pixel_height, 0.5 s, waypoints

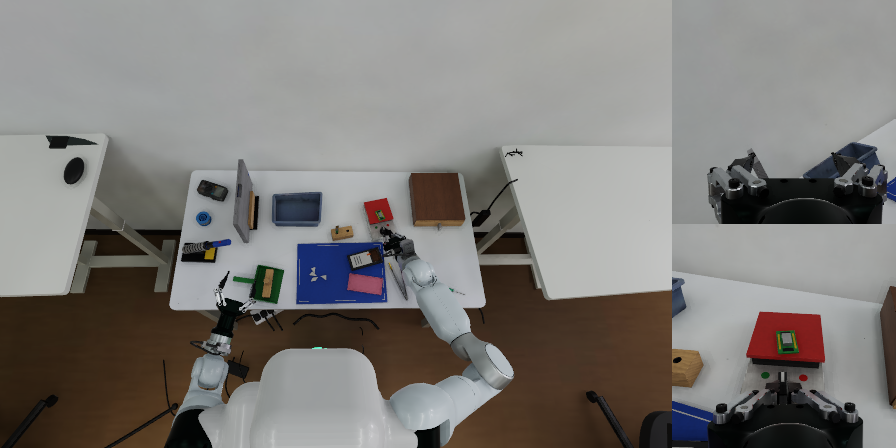R 211 1337 565, -27 58 77, 95 1 32, 10. L -287 1162 325, 24 -5 97, 87 45 -19, 83. Camera 1375, 1 91 40, 100 -2 0

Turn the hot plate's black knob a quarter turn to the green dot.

R386230039500458499490
